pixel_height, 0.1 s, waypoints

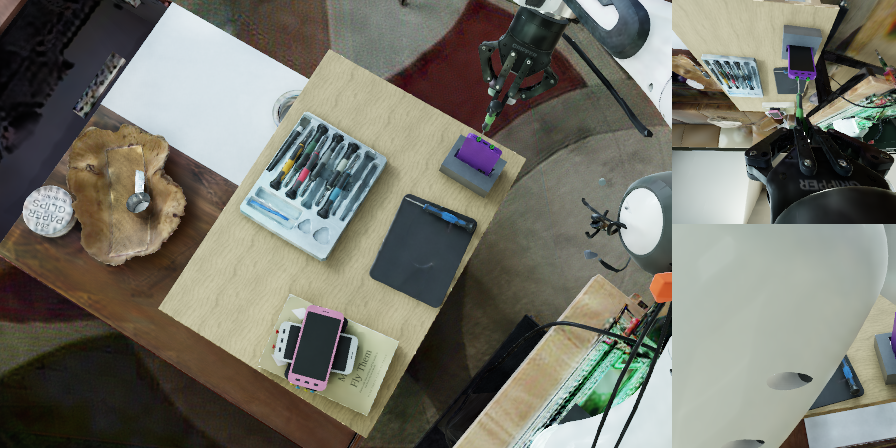R 254 1144 468, -33 71 -62, 88 -1 -48, 11. Camera 1643, 0 97 24, 100 0 0

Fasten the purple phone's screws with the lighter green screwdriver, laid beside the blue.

R495107496500500500490
